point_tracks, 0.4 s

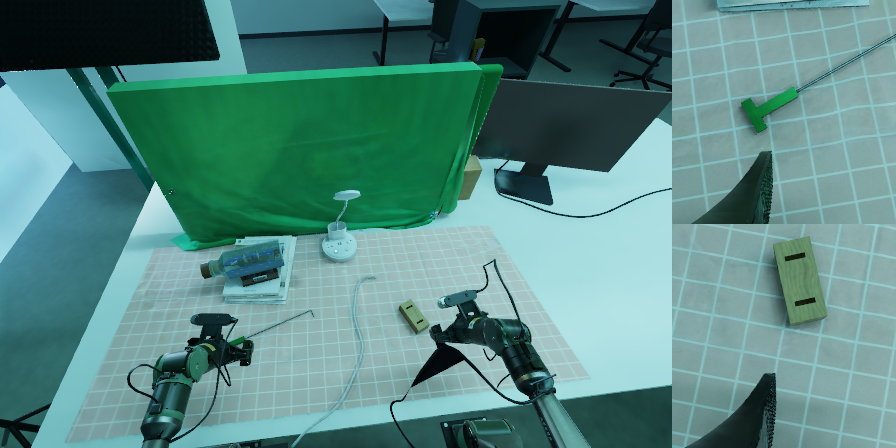R 303 274 758, -10 30 95, 96 -21 17, 99. L -269 310 728, 4 24 97, 100 3 -5, 100. Camera 916, -2 -66 -75
0: (476.9, 330.7, 0.644)
1: (430.6, 334.4, 0.748)
2: (471.2, 322.3, 0.768)
10: (206.7, 356.6, 0.611)
11: (252.7, 348.2, 0.725)
12: (206.2, 345.7, 0.731)

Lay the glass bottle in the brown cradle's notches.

0: (476.8, 330.7, 0.645)
1: (430.4, 334.6, 0.748)
2: (471.3, 322.4, 0.768)
10: (207.8, 358.8, 0.614)
11: (253.2, 352.5, 0.726)
12: (207.1, 349.6, 0.733)
